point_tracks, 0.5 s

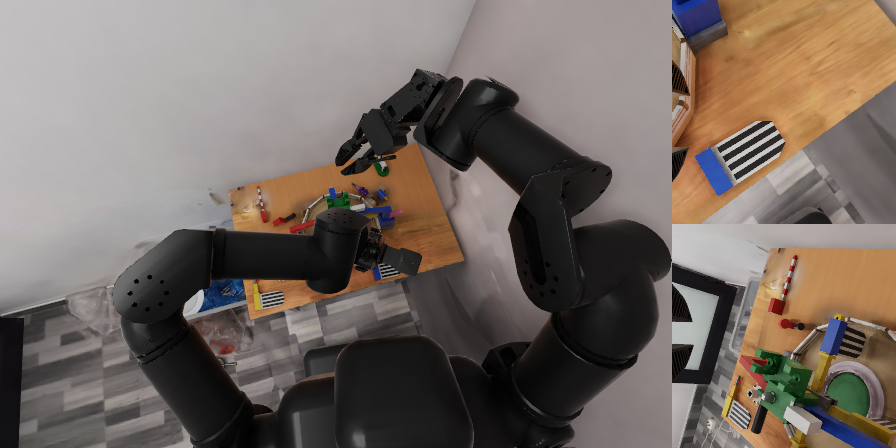R 19 -125 678, -61 41 68, 47 88 -11, 14. L 104 78 825, 29 18 94, -34 94 -7, 33. Camera 908, -1 -31 -95
0: (384.4, 132.1, 0.596)
1: (341.0, 159.2, 0.680)
2: (348.5, 172.8, 0.676)
10: (366.7, 249.1, 0.713)
11: (372.4, 263.3, 0.824)
12: (379.2, 244.1, 0.827)

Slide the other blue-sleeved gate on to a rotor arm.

0: (384.5, 132.1, 0.596)
1: (341.0, 159.0, 0.680)
2: (348.7, 173.0, 0.676)
10: (374.8, 248.8, 0.716)
11: (371.4, 265.8, 0.827)
12: (384.3, 249.9, 0.832)
